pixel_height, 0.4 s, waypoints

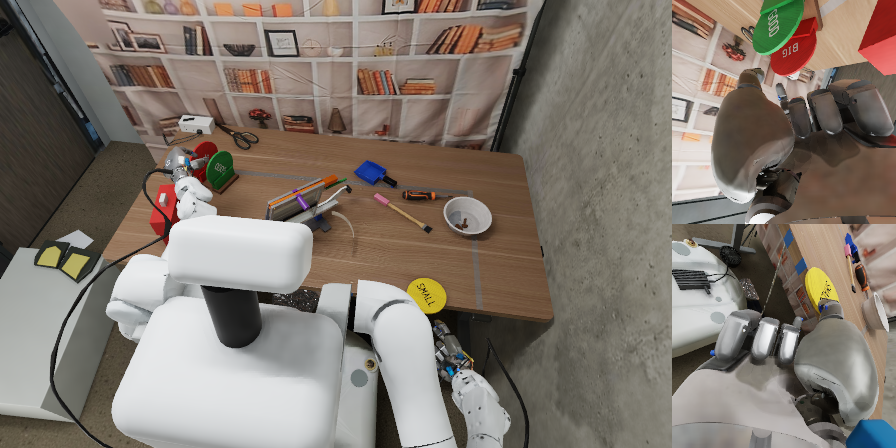R 290 1093 460, -50 7 86, -9 -100 3, 36, tips -66 -143 231, -62 -190 232, -31 -148 132, -10 -150 128, 9 -157 121. L -453 891 965, 26 71 66, -92 -4 40, 25, tips -58 152 217, -58 188 218, -28 156 122, -8 158 118, 12 163 109. Camera 1106, 0 79 61, 100 0 0

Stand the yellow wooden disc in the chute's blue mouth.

R435324006493514513499r500500500 L200158214500500500503i500500500m500500500
